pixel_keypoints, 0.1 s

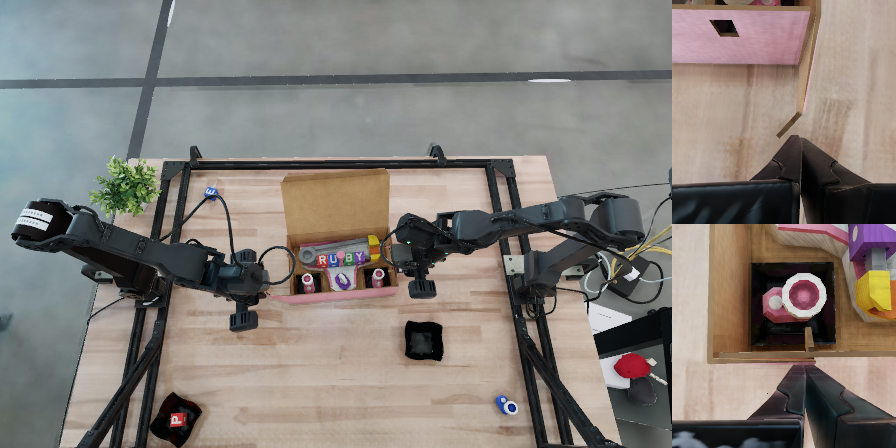R 156 112 1024, -42 43 80, -10 -90 43, 0. L -176 170 996, 42 35 84, 10 90 -43, 0. Camera 1041, 0 -43 -90

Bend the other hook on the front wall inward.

R593541500 L397584504430609504429597504
